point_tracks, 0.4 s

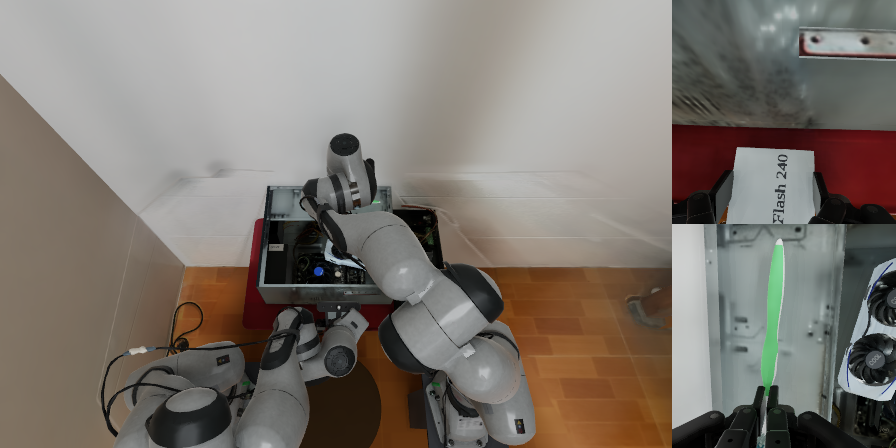R 18 -83 1192, 0 30 95, 0 95 -30, 7. L 8 305 1172, 0 -1 100, 100 0 0, 68. Camera 1222, 0 -48 -88
0: (342.1, 183.6, 1.077)
1: (341.5, 194.7, 1.196)
2: (341.5, 202.4, 1.188)
10: (338.6, 330.8, 1.052)
11: (352.2, 319.4, 1.172)
12: (324.5, 319.5, 1.172)

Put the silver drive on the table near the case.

0: (342.4, 184.6, 1.085)
1: (341.8, 196.5, 1.203)
2: (341.8, 202.2, 1.197)
10: (338.7, 329.2, 1.062)
11: (345.8, 317.6, 1.182)
12: (330.6, 317.7, 1.182)
